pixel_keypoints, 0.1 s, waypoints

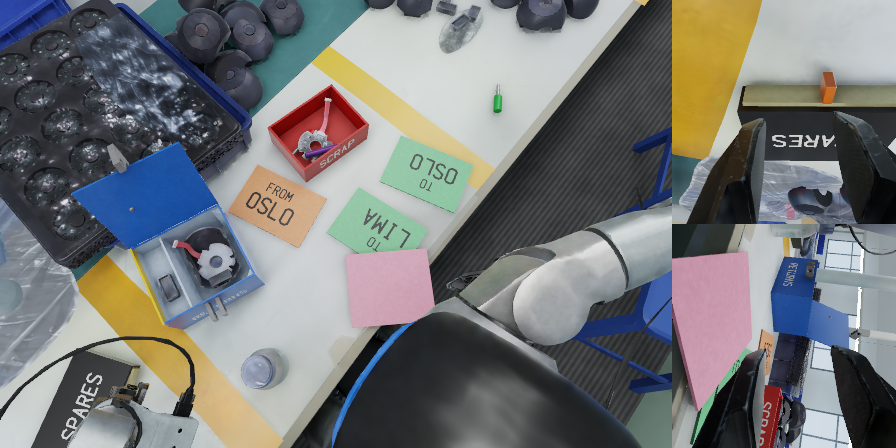R 171 88 607, -98 17 13, -17 -22 -96, 34. L -283 247 572, -32 19 93, -28 92 -29, 34. Camera 690, 0 -31 -95

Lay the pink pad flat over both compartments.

R716586486626613490630605483 L277807501282807499301740502
